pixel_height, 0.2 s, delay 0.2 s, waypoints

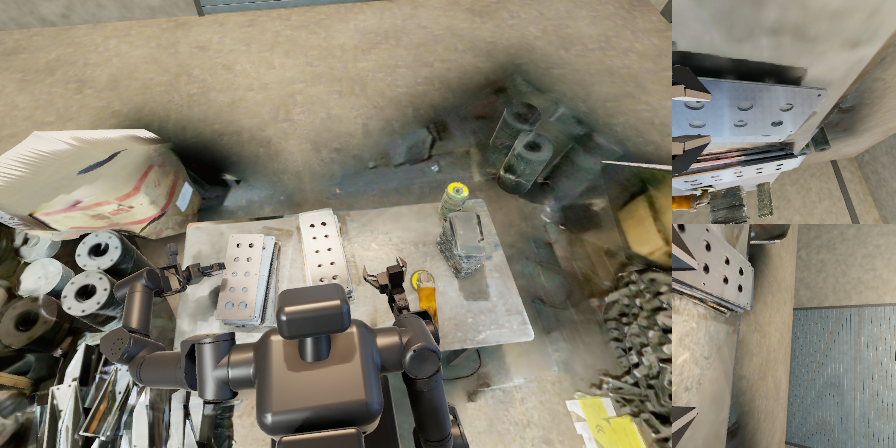R 125 1163 563, -24 25 94, 97 -2 25, 107. L -462 1273 584, 74 49 45, 55 -83 0, 33. Camera 1363, -2 85 52, 100 2 0

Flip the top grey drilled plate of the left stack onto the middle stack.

L218273048503495490501
